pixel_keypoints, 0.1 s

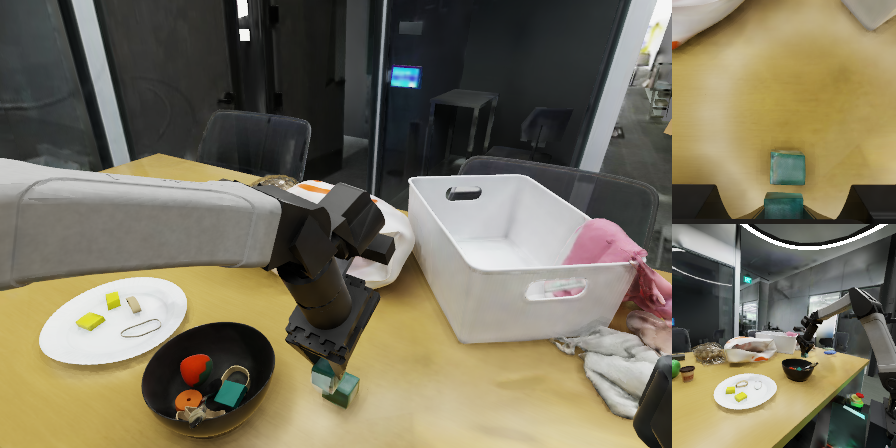R -11 185 510, 21 61 76, 86 25 -44, 29. Camera 483, 1 -89 -46

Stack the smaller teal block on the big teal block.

R471648499491698489504709514
